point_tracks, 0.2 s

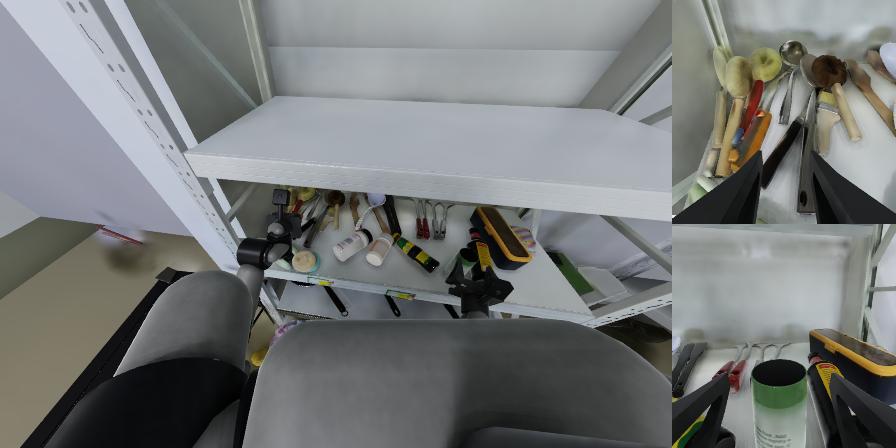R 390 119 533, 34 -79 50, 94 26 -23, 73. L -142 -24 629, 12 -37 92, 99 9 -9, 34. Base. Camera 591, 0 -70 -72
0: (474.6, 309.1, 0.472)
1: (455.7, 260.9, 0.543)
2: (491.9, 271.1, 0.522)
10: (279.3, 231.2, 0.518)
11: (301.5, 217.5, 0.626)
12: (285.8, 216.1, 0.631)
base: (0.000, 0.000, 0.000)

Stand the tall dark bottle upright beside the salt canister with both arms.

0: (475.3, 309.2, 0.469)
1: (454.0, 260.9, 0.541)
2: (490.9, 270.0, 0.521)
10: (279.2, 229.5, 0.513)
11: (301.7, 215.9, 0.621)
12: (285.6, 214.4, 0.626)
